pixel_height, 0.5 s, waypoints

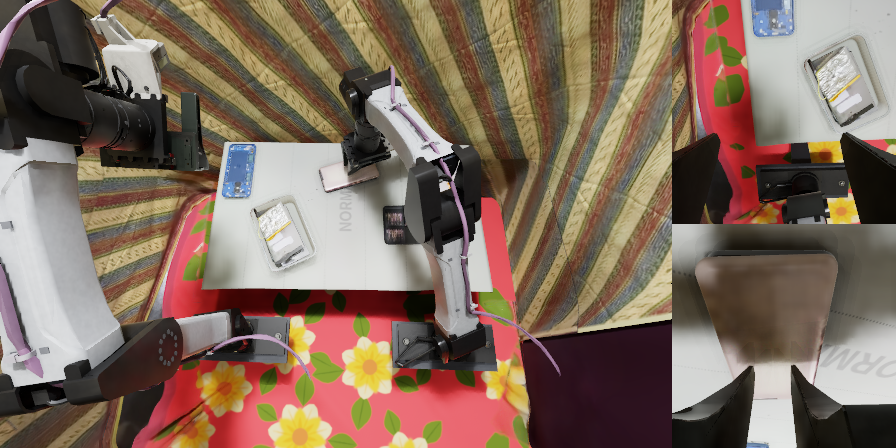R 24 677 370, 0 100 -2, 31 -2 -95, 25. L -261 408 239, 2 88 47, 100 1 -7, 87. Camera 714, -2 95 30, 100 2 0

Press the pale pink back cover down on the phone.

R351169029500500500493 L176159306
